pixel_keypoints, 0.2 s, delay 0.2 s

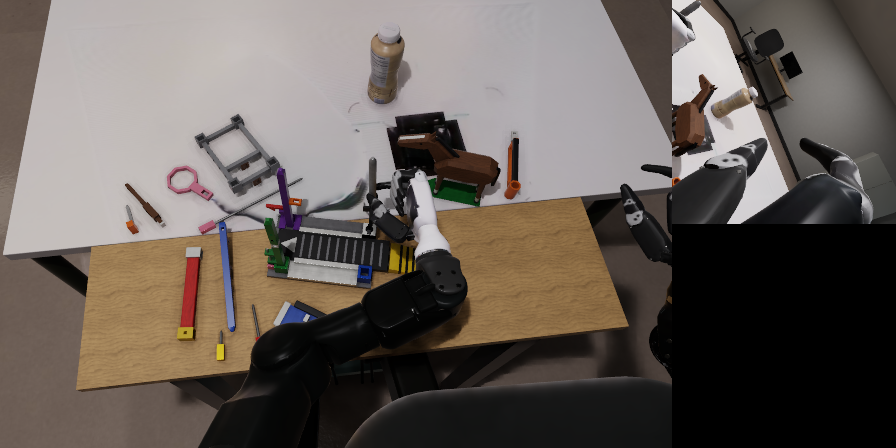R 380 -58 648, -58 -72 38, 36 -65 -67, 26, tips -1 92 171, -1 139 178, -14 100 120, -32 100 120, -50 102 118. L 58 -52 839, -82 -30 49, 50 -79 36, 11, tips -1 105 161, -4 137 172, 7 102 116, 26 106 115, 44 111 111. Camera 872, 0 -45 -90

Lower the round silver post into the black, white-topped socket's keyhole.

R869535500782453503812410498t500500500i500500500r500500500 L603500506540457498534470502i500500500
